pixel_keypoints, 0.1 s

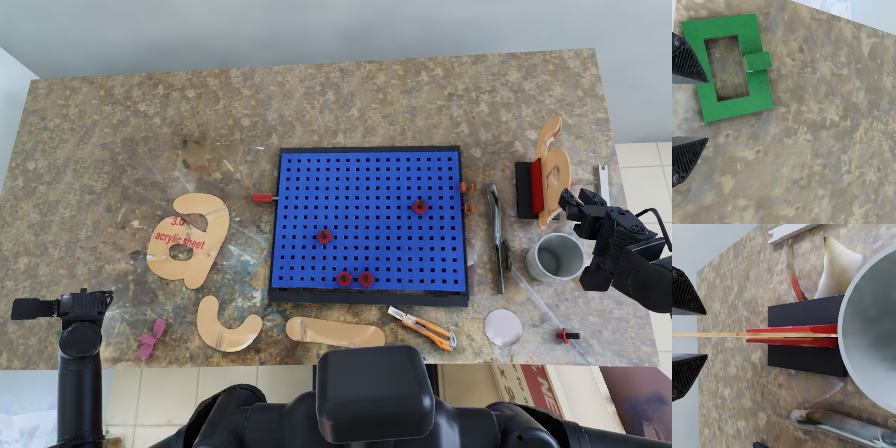R 546 -67 921, 12 -49 87, -99 -4 12, 30. L -692 243 1093, -51 25 82, -5 -96 26, 41. Camera 1127, -9 -28 -95

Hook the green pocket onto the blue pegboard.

R759494500746457501726456500 L226644491228640490231677485
